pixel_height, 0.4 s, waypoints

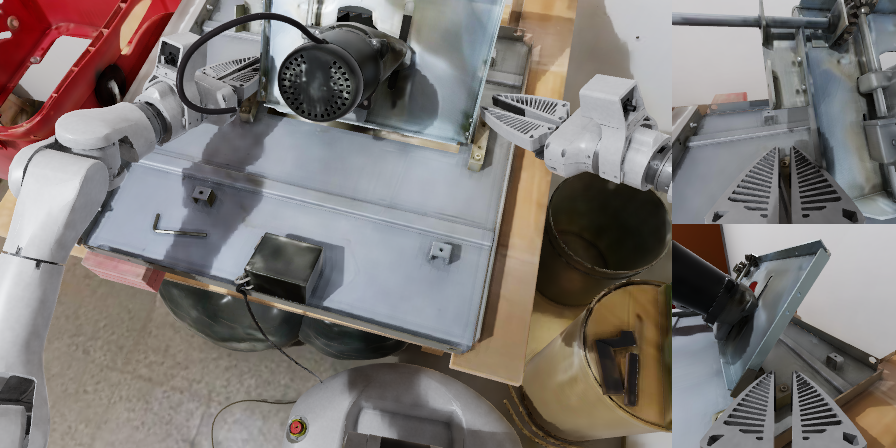R 182 637 492, -64 36 68, 73 1 69, 21. L -185 641 608, 45 45 77, 86 0 -51, 13. Camera 827, -8 90 44, 100 9 0

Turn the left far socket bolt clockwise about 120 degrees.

R495108189500500500501 L259068182500500500499
